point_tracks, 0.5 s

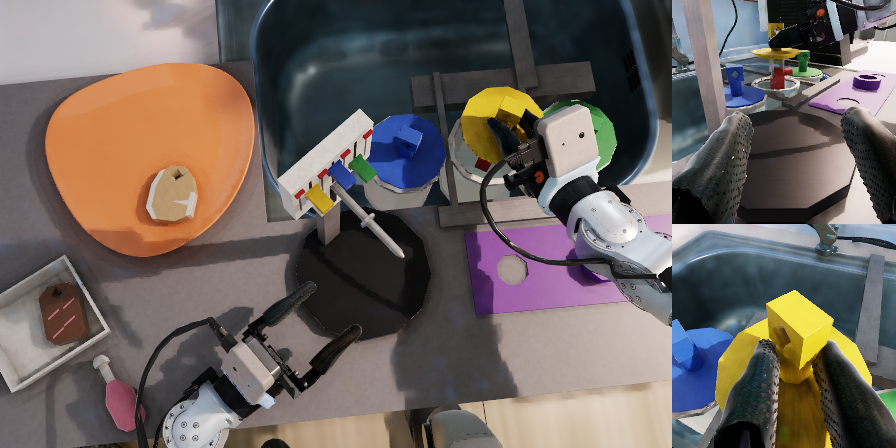R 185 -104 762, -42 -71 57, 89 -44 12, 20. L -11 91 726, 75 -66 10, 66 72 -19, 53. Camera 803, 0 -26 -97
0: (579.6, 203.6, 0.693)
1: (493.9, 133.6, 0.759)
2: (525.9, 118.0, 0.764)
10: (235.3, 395.0, 0.714)
11: (349.2, 341.2, 0.719)
12: (301.9, 287.7, 0.733)

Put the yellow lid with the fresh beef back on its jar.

0: (564.6, 217.8, 0.741)
1: (490.0, 148.6, 0.808)
2: (511.0, 138.2, 0.811)
10: (235.3, 395.0, 0.714)
11: (349.8, 341.6, 0.719)
12: (301.4, 287.0, 0.734)
